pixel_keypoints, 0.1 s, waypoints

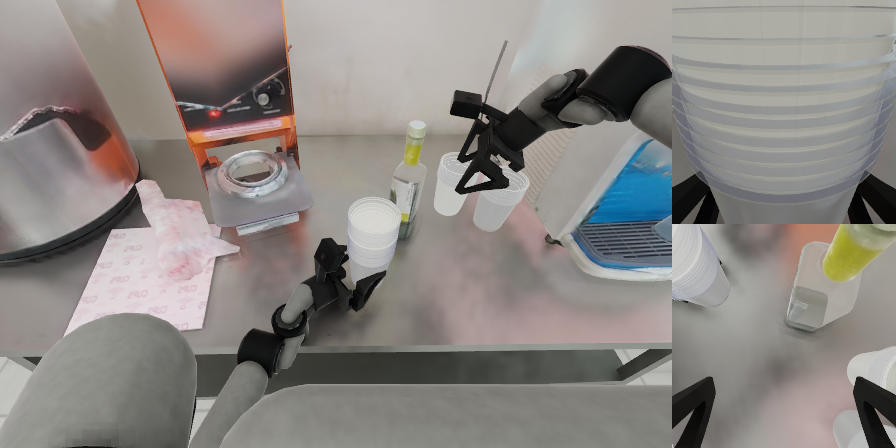R 225 -91 584, -48 48 73, 28 -70 65, 89. L 62 73 638, 82 -41 39, 57 60 -56, 72. Base. Camera 575, 0 -69 -72

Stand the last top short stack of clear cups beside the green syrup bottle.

R672374434618491416607423439 L480602500547580502519534497 B500500500
